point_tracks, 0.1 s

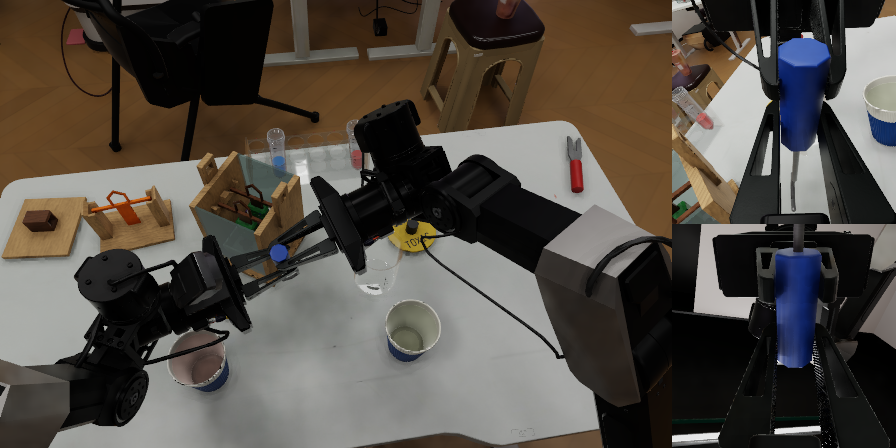R -61 35 520, -89 45 1, 43 86 -26, 20. L -63 44 551, 89 -38 24, 43 87 -24, 20. Camera 688, 0 -55 -84
0: (375.6, 207.4, 0.519)
1: (275.9, 239.1, 0.525)
2: (289.8, 269.4, 0.515)
10: (188.9, 301.6, 0.522)
11: (290.9, 274.8, 0.546)
12: (277.6, 246.0, 0.556)

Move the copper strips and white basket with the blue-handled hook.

0: (375.6, 207.5, 0.520)
1: (279.3, 246.6, 0.523)
2: (286.3, 261.9, 0.517)
10: (189.0, 301.7, 0.522)
11: (287.6, 267.5, 0.549)
12: (280.9, 253.0, 0.553)
